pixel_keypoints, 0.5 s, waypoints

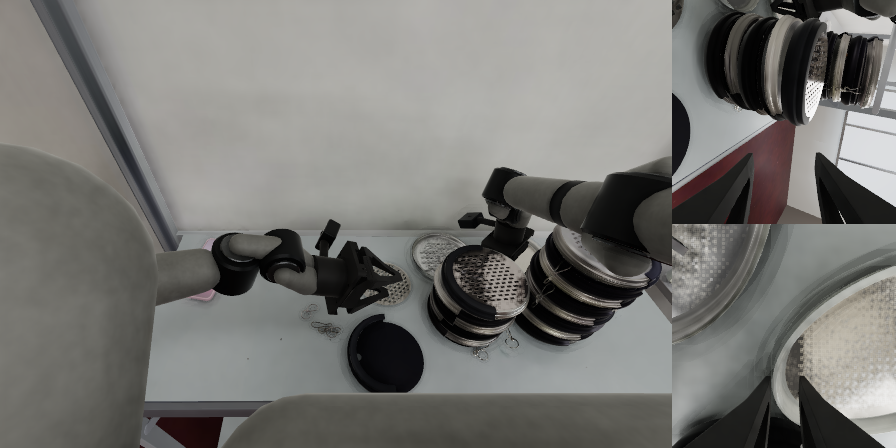R 381 96 763, 16 77 62, 75 -50 43, 17. L 83 96 529, 89 18 42, 41 -71 -58, 39. Base. Camera 618, 2 -71 -71

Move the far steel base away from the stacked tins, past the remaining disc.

R671503503661567507666559497 L484577500562571497542606503 B500500500
